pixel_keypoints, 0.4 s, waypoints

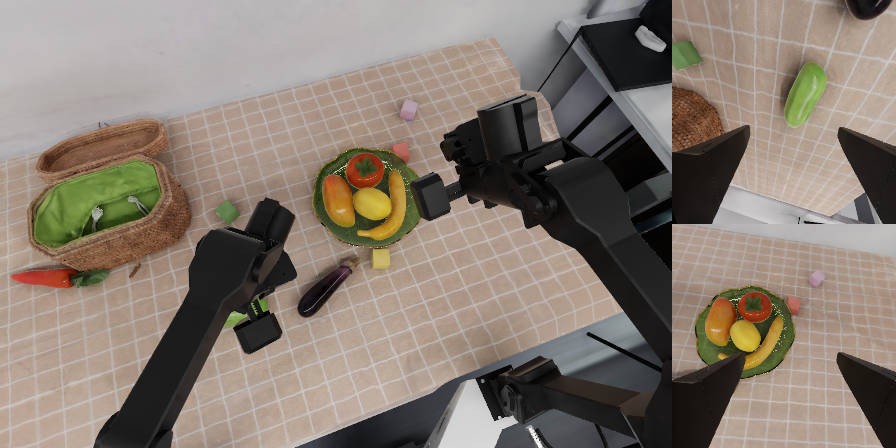R 191 -82 607, -18 -21 96, 91 -40 9, 86. L -172 123 622, -32 32 89, 45 88 -15, 80. Camera 756, 0 -38 -93

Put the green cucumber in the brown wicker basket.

R687439444603435446664405453 L428585549427650529409570544
